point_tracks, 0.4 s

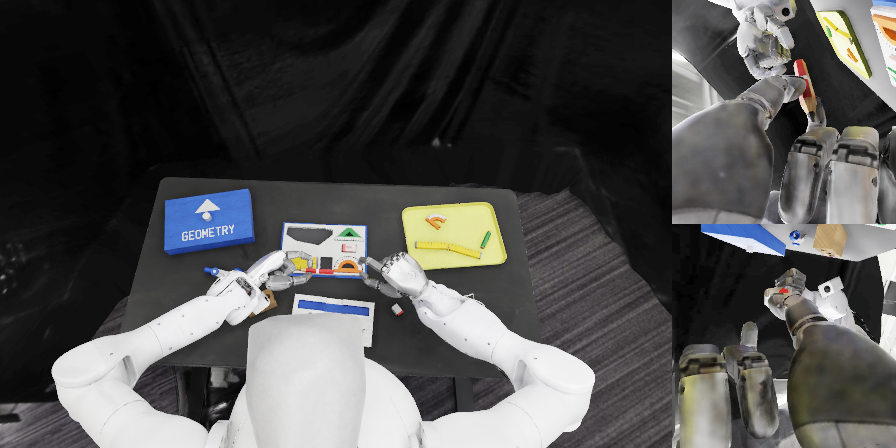R 68 117 1052, -81 -15 57, 15 88 44, 25, tips -44 -79 198, -42 -111 197, -22 -77 99, -3 -78 93, 16 -85 82. L -68 123 1059, 93 20 30, 0 -83 55, 10, tips -43 83 193, -46 100 192, -28 75 100, -8 77 94, 9 86 86. Camera 1154, 0 -43 -90
0: (403.1, 278.6, 0.984)
1: (360.9, 261.0, 1.042)
2: (363.0, 275.4, 1.062)
3: (-0.044, -0.079, 0.198)
4: (-0.042, -0.111, 0.197)
5: (-0.022, -0.077, 0.099)
6: (-0.003, -0.078, 0.093)
7: (0.016, -0.085, 0.082)
10: (265.7, 262.8, 1.023)
11: (310.6, 265.3, 1.067)
12: (310.2, 275.5, 1.051)
13: (-0.043, 0.083, 0.193)
14: (-0.046, 0.100, 0.192)
15: (-0.028, 0.075, 0.100)
16: (-0.008, 0.077, 0.094)
17: (0.009, 0.086, 0.086)

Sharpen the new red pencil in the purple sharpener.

0: (398.8, 280.1, 0.983)
1: (356.1, 261.6, 1.037)
2: (357.8, 277.0, 1.058)
3: (-0.044, -0.080, 0.198)
4: (-0.042, -0.110, 0.197)
10: (267.2, 263.2, 1.029)
11: (312.2, 266.3, 1.066)
12: (312.0, 273.2, 1.055)
13: (-0.044, 0.082, 0.193)
